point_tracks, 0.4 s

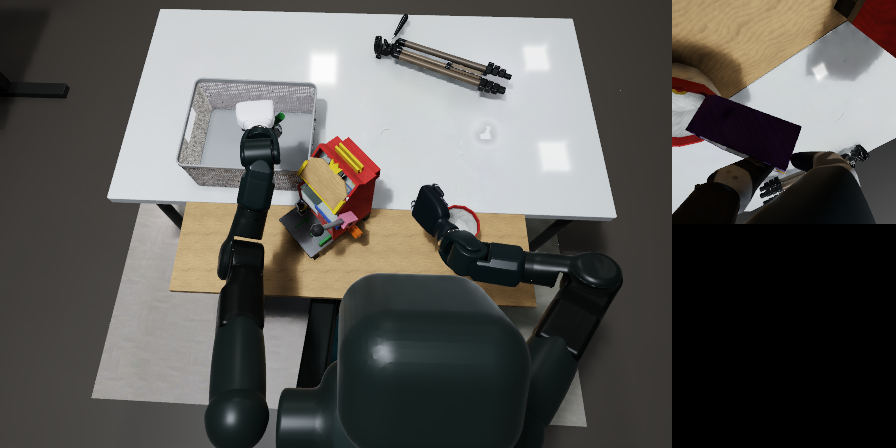R 222 -53 1078, 4 -26 97, -83 -55 -11, 9, tips -32 67 212, -23 95 205, -28 67 143, -46 80 131, -69 90 130. L -149 -255 1068, 20 -17 96, -43 -90 -7, 17, tips 8 75 217, 2 113 213, 16 73 152, 34 84 140, 58 94 142. Camera 1137, -1 -39 -92
0: (433.5, 213.9, 0.963)
1: (429.5, 205.8, 1.080)
2: (420.3, 199.4, 1.077)
3: (-0.032, 0.067, 0.212)
4: (-0.023, 0.095, 0.205)
5: (-0.028, 0.067, 0.143)
6: (-0.046, 0.080, 0.131)
7: (-0.069, 0.090, 0.130)
10: (257.3, 117.4, 0.952)
11: (272.5, 114.0, 1.067)
12: (279.0, 127.6, 1.069)
13: (0.008, 0.075, 0.217)
14: (0.002, 0.113, 0.213)
15: (0.016, 0.073, 0.152)
16: (0.034, 0.084, 0.140)
17: (0.058, 0.094, 0.142)

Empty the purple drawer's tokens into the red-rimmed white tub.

0: (461.0, 216.0, 0.963)
1: (442.0, 206.5, 1.080)
2: (437.1, 201.1, 1.074)
10: (258.1, 118.2, 0.954)
11: (274.6, 118.1, 1.069)
12: (278.1, 125.6, 1.071)
13: (0.008, 0.074, 0.218)
